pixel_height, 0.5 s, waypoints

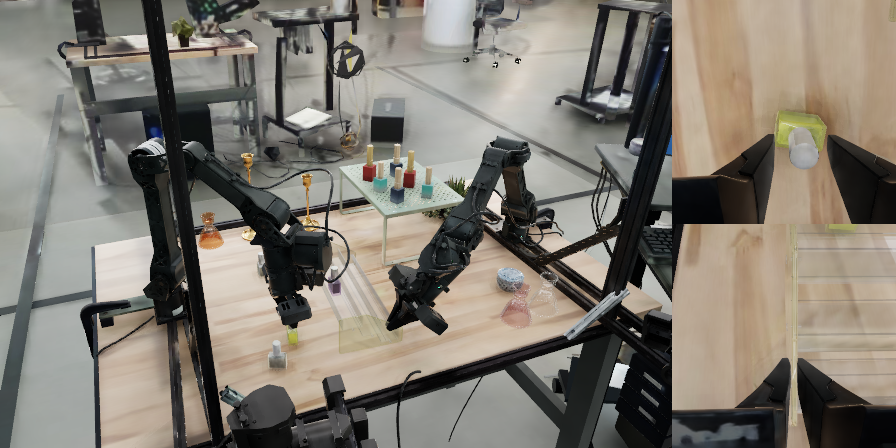R 114 736 918, -67 72 -20, -28 0 96, 4. L -95 731 929, 12 99 4, 31 0 -95, 32. Camera 789, 0 48 88, 100 0 0

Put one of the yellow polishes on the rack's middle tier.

R392324053500500500496 L291321050500500500468
